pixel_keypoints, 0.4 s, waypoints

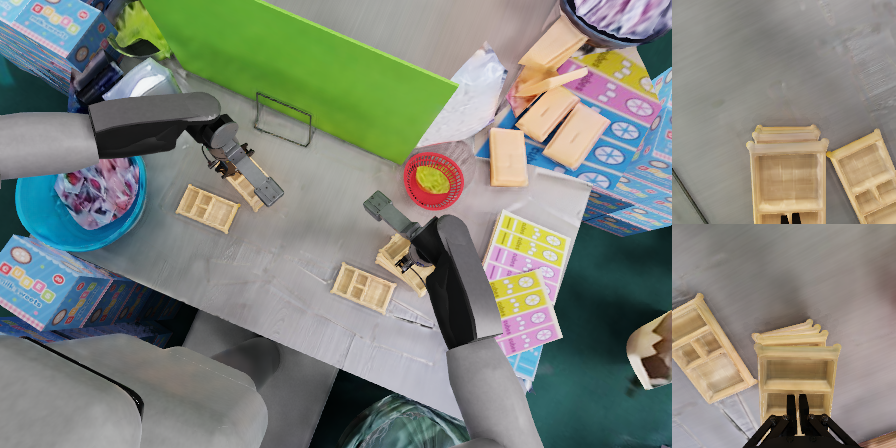R 160 73 992, -1 18 98, 76 -64 12, 2. L -215 -124 1026, -1 17 98, -72 68 -12, 2. Camera 1071, 0 -17 -99

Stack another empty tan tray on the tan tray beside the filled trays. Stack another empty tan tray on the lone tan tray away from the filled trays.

R583539496571553497576546496 L392391496402421497407414496
